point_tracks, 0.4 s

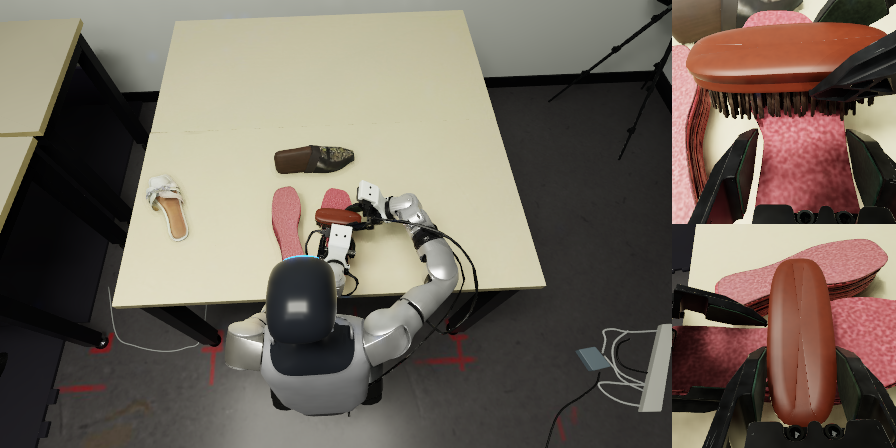R 27 -14 1018, -86 15 48, 12 -87 48, 43. L 6 36 1030, 8 -57 82, 99 17 2, 59. Camera 1031, -1 -46 -89
0: (388.8, 210.9, 0.960)
1: (344.9, 229.1, 1.003)
2: (347.4, 208.4, 1.033)
10: (334.5, 267.3, 0.931)
11: (352.8, 239.9, 1.030)
12: (323.5, 235.0, 1.029)

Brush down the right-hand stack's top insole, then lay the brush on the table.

0: (386.6, 211.0, 0.973)
1: (344.5, 219.1, 1.030)
2: (345.9, 212.7, 1.040)
10: (334.7, 268.0, 0.934)
11: (350.0, 240.2, 1.033)
12: (326.0, 236.2, 1.032)
